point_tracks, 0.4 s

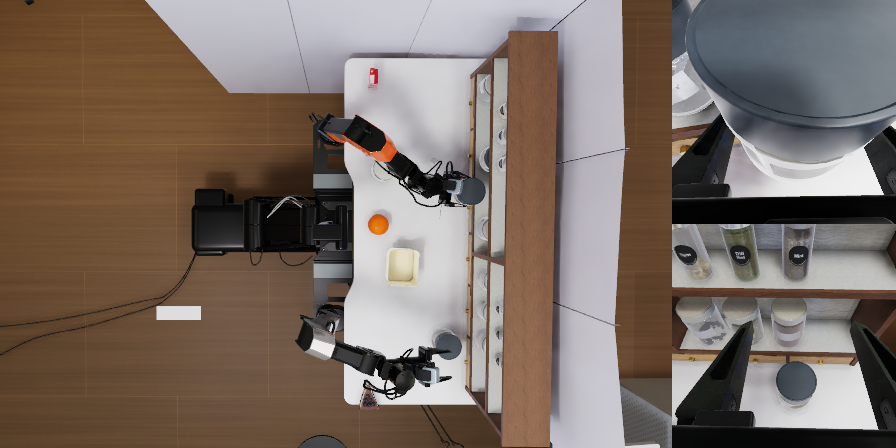R 321 402 1656, 96 0 28, 0 100 2, 68. L 420 -102 1860, 92 17 36, -18 98 1, 84. Camera 2001, 1 3 -100
0: (409.5, 367.4, 1.623)
1: (448.3, 349.0, 1.656)
2: (448.1, 379.6, 1.657)
10: (434.6, 184.9, 1.817)
11: (463.5, 208.0, 1.861)
12: (469.6, 176.2, 1.859)

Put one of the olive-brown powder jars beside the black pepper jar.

0: (409.5, 367.3, 1.623)
1: (448.3, 348.7, 1.655)
2: (448.1, 379.7, 1.657)
10: (450.9, 186.7, 1.834)
11: (479.4, 207.2, 1.879)
12: (484.6, 179.6, 1.877)
